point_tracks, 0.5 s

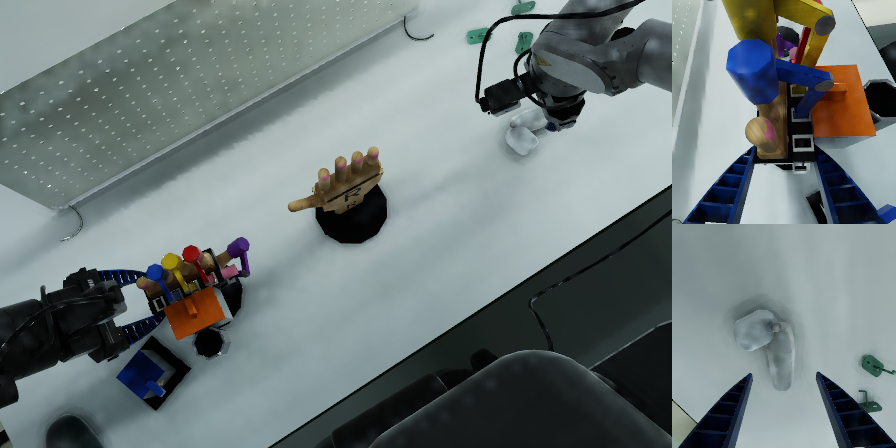R 338 -193 1038, 13 15 98, -29 -94 18, 65. L -263 104 903, 65 -20 73, 44 89 -15, 54. Camera 1055, 0 -20 -98
0: (559.8, 77.2, 0.920)
1: (553.3, 128.5, 1.030)
2: (535.0, 81.3, 1.046)
10: (68.6, 324.1, 0.815)
11: (160.2, 321.3, 0.898)
12: (139.7, 274.2, 0.909)

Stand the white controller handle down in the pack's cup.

0: (560.3, 79.1, 0.929)
1: (552.7, 129.3, 1.039)
2: (535.2, 85.4, 1.054)
10: (68.6, 324.2, 0.815)
11: (159.0, 318.6, 0.898)
12: (140.8, 276.8, 0.908)
